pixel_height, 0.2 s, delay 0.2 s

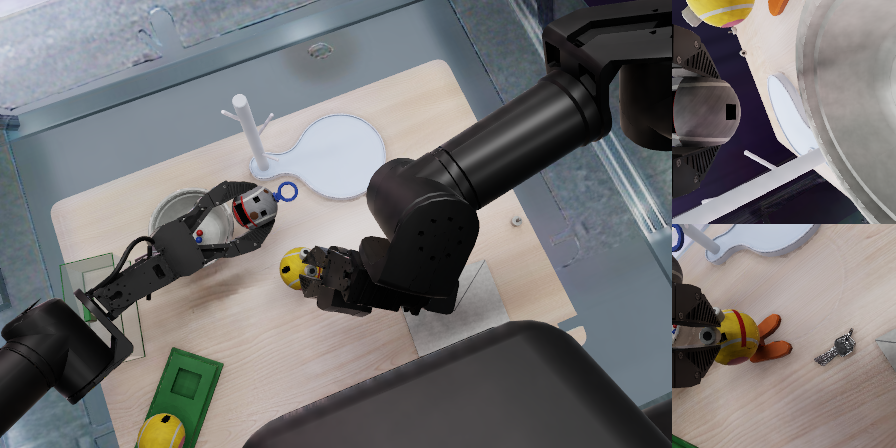R -38 768 124, -36 90 24, -21 17 -96, 17. L -122 773 230, 78 30 55, -44 -38 82, 56. Camera 904, 0 97 25, 100 0 0

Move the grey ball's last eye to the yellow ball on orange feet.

R310271130500500500483 L259205131500500500484
